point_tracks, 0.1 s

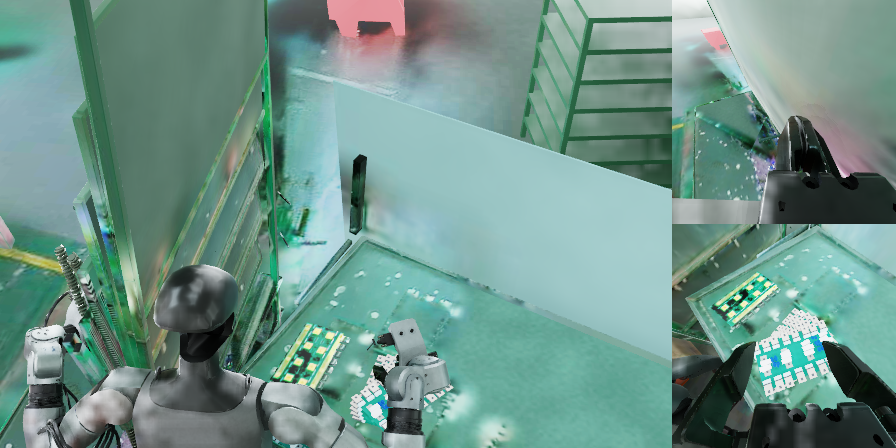R 112 262 1541, -27 6 96, 94 -18 27, 74. L -418 196 1620, 63 -13 76, 73 41 -54, 0. Camera 1337, 0 -76 -65
0: (420.3, 373.6, 1.426)
1: (372.8, 372.2, 1.528)
2: (420.1, 360.5, 1.554)
10: (66.0, 339.4, 1.528)
11: (123.5, 327.4, 1.615)
12: (117.3, 322.4, 1.625)

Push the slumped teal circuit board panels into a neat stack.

0: (425.4, 374.4, 1.421)
1: (377.3, 376.1, 1.522)
2: (423.6, 362.6, 1.549)
10: (87.1, 335.3, 1.526)
11: (144.7, 327.8, 1.611)
12: (138.9, 322.5, 1.622)
